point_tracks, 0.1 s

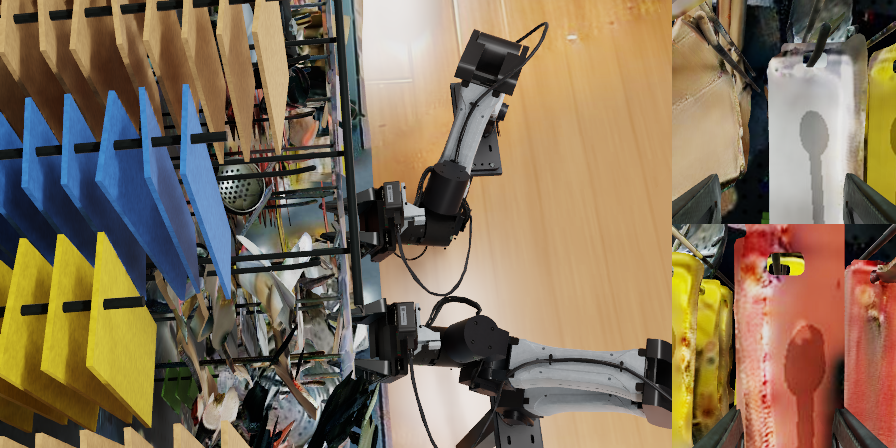R -9 -4 1220, -93 -6 -36, -7 -94 33, 43. L 3 158 1141, -93 -11 -35, -3 -92 39, 61. Camera 1895, 0 -39 -92
0: (404.0, 226.0, 1.263)
1: (331.2, 241.6, 1.210)
2: (328.5, 201.0, 1.230)
10: (416.7, 344.9, 1.183)
11: (337.0, 310.7, 1.157)
12: (339.0, 368.9, 1.125)

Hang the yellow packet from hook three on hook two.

0: (404.6, 194.2, 1.277)
1: (332.0, 192.0, 1.230)
2: (331.2, 179.7, 1.238)
10: (413.9, 321.3, 1.193)
11: (334.8, 287.3, 1.166)
12: (337.5, 344.4, 1.134)
